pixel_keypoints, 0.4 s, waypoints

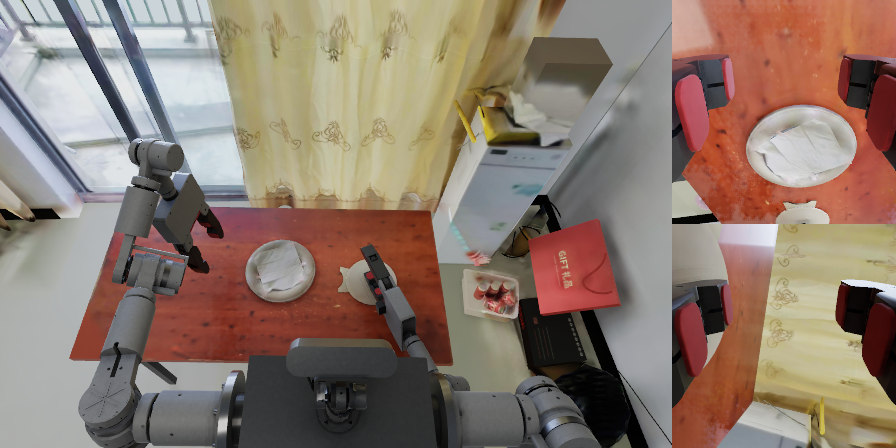R 109 128 1354, -34 -65 68, -12 -68 -72, 106. L -411 87 1339, 11 57 81, 24 -81 54, 106. Camera 1295, 2 -55 -83

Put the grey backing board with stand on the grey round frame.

R549599499535574499535538500 L360510501382517501366566501
